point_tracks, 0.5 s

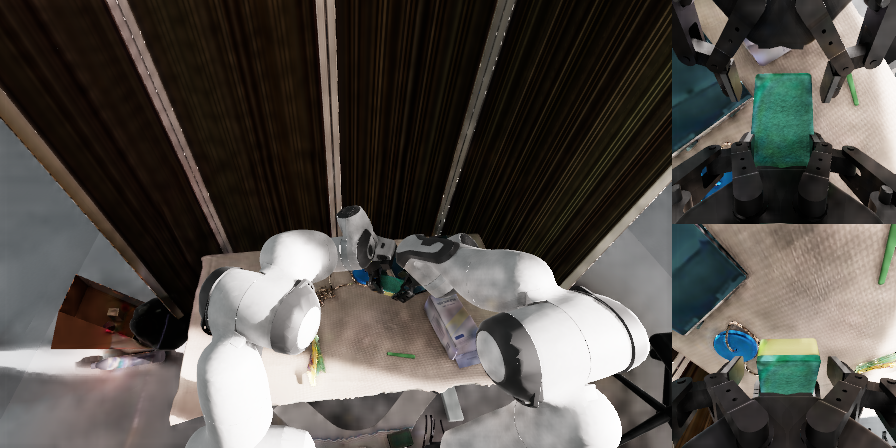R 206 207 1110, -43 47 77, -34 71 -62, 85. L 157 199 1124, 37 71 59, -34 70 -63, 49. Camera 1131, -2 -67 -74
0: (420.2, 273.3, 1.018)
1: (401.3, 273.7, 1.143)
2: (394.2, 299.7, 1.078)
10: (371.7, 259.9, 1.053)
11: (380.1, 291.6, 1.102)
12: (385.2, 274.9, 1.146)

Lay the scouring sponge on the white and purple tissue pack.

0: (420.9, 273.8, 1.016)
1: (400.2, 280.4, 1.125)
2: (396.7, 293.3, 1.093)
10: (371.9, 259.8, 1.053)
11: (381.9, 286.6, 1.115)
12: (384.0, 279.5, 1.133)
